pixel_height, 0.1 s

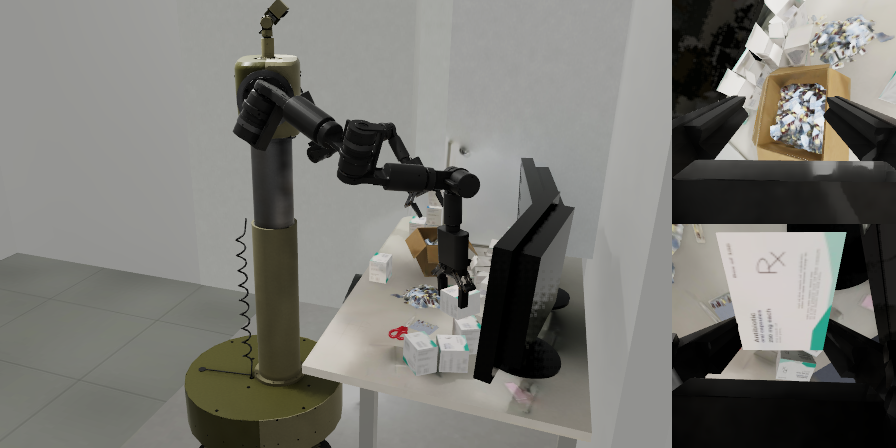R 313 742 1435, 6 100 -3, 46 -5 -88, 72. L 341 681 1990, 44 76 -48, -90 41 -17, 78. Base. Camera 888, 0 34 94, 100 0 0

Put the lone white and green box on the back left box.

R457302142503527502495 L433212207 B500500500
